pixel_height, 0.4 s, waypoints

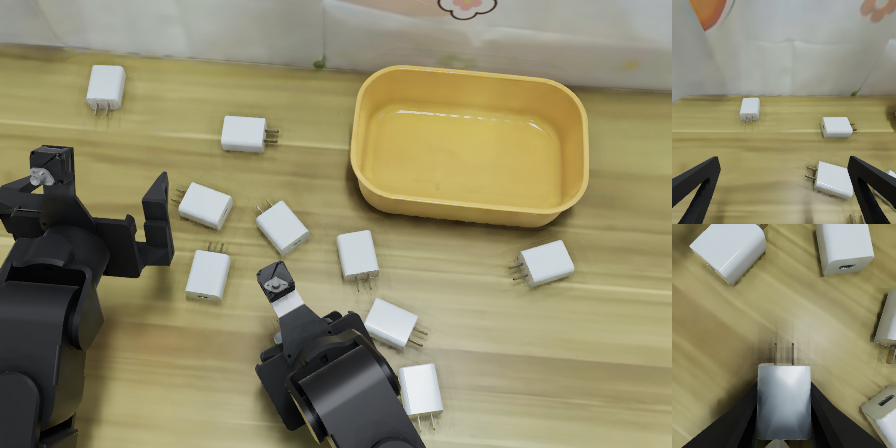R -34 746 200, -25 86 45, 86 -1 51, 36. L -213 644 335, 9 38 92, 100 -2 -10, 100. Camera 763, 0 91 41, 100 0 0

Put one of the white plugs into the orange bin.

R352263088515520509485 L109181119500500500499
